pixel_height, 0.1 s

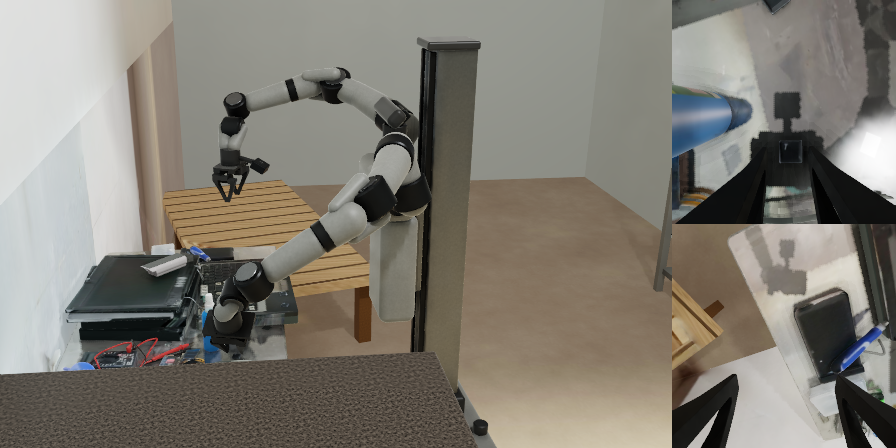R -294 678 2098, 0 100 0, -27 0 -96, 67. L -220 832 1493, 4 90 43, 99 1 -13, 29. Base. Camera 855, 0 34 94, 100 0 0

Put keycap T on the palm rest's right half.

R232194177500500500501 L236350020500500499501 B500500500
